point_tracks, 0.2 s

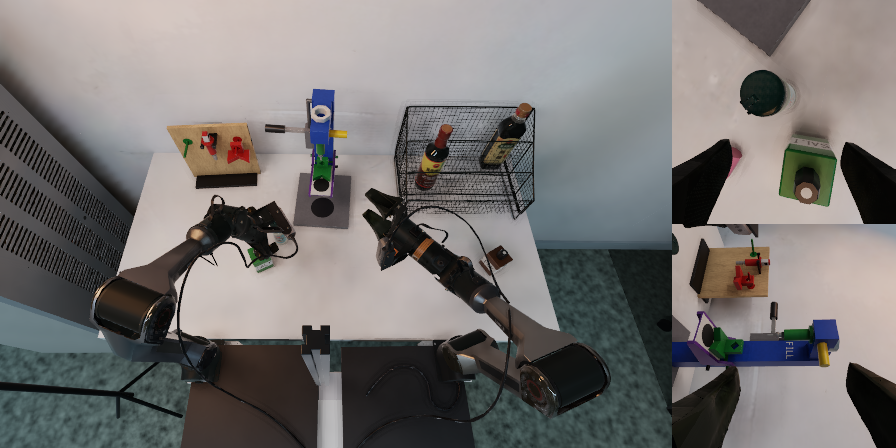R 75 -39 780, -71 -63 32, 0 -46 -89, 80. L -186 33 937, 14 19 97, 53 82 -24, 80. Camera 965, 2 -46 -89
0: (413.7, 241.7, 0.742)
1: (368.8, 216.8, 0.825)
2: (372.8, 193.6, 0.736)
10: (247.1, 228.3, 0.821)
11: (273.9, 252.7, 0.926)
12: (255.5, 221.0, 0.949)

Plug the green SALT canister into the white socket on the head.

0: (413.7, 241.7, 0.742)
1: (368.8, 216.8, 0.825)
2: (372.9, 193.6, 0.736)
10: (244.8, 228.8, 0.820)
11: (268.2, 258.3, 0.919)
12: (252.1, 225.8, 0.949)
